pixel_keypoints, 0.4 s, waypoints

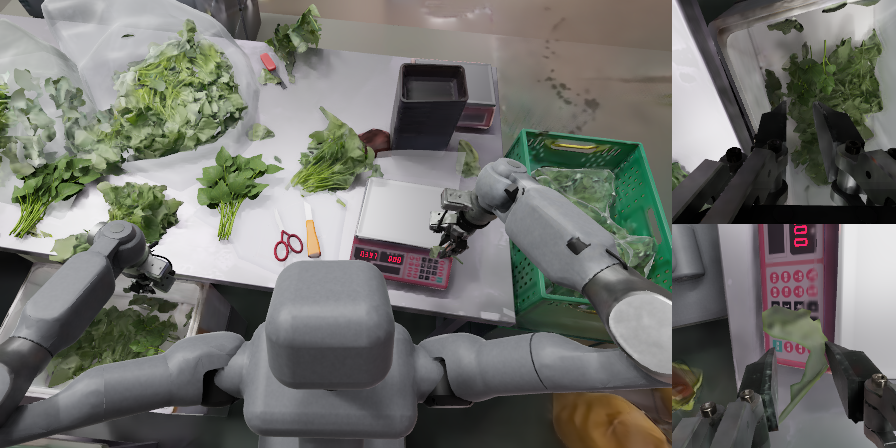R 277 69 985, -15 49 86, 9 -86 51, 35. L -502 182 1048, -15 47 87, -35 80 -49, 19. Camera 1095, 0 -47 -88

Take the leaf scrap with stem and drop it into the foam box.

R569476512547523503546501501 L348539468361566484371549475
